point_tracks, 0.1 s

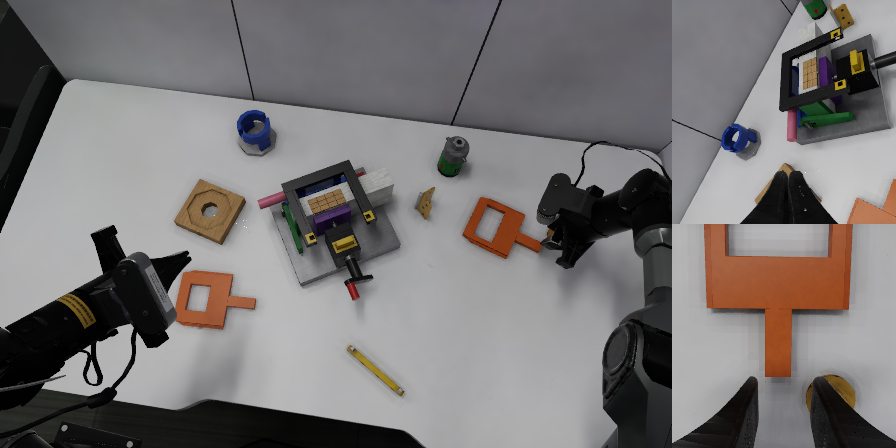R 367 20 869, -20 24 95, 49 -82 31, 27. L -194 45 629, 50 -39 78, 34 91 23, 0. Camera 870, 0 -38 -92
0: (601.8, 217.7, 0.755)
1: (547.7, 247.1, 0.862)
2: (557.5, 224.4, 0.876)
10: (93.2, 310.9, 0.535)
11: (181.3, 267.6, 0.631)
12: (174.6, 253.0, 0.626)

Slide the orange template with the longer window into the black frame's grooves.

0: (601.9, 219.0, 0.760)
1: (547.8, 249.0, 0.865)
2: (556.9, 226.9, 0.880)
10: (88.5, 314.1, 0.534)
11: (178.0, 268.4, 0.628)
12: (170.9, 253.9, 0.623)
